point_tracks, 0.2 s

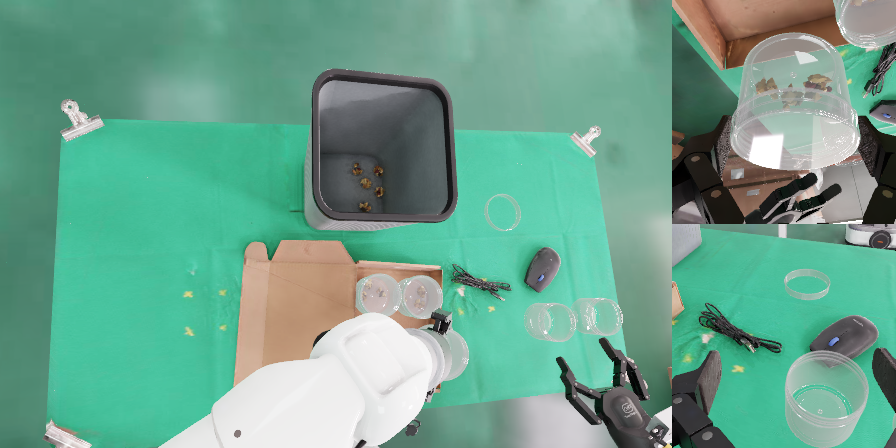R 461 231 800, -36 -83 42, 93 -29 24, 97. L 173 215 703, 35 24 90, 28 -95 14, 83. Camera 850, 21 -17 -96
0: (620.0, 410.3, 0.750)
1: (554.2, 357.1, 0.787)
2: (603.2, 335.1, 0.814)
10: (428.9, 355.9, 0.595)
11: (447.5, 322.5, 0.711)
12: (432.3, 383.7, 0.696)

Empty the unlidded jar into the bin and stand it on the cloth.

0: (620.6, 404.7, 0.736)
1: (547.2, 360.2, 0.770)
2: (594.0, 328.1, 0.797)
10: (427.1, 351.2, 0.587)
11: (448.0, 323.6, 0.699)
12: (433.0, 374.7, 0.689)
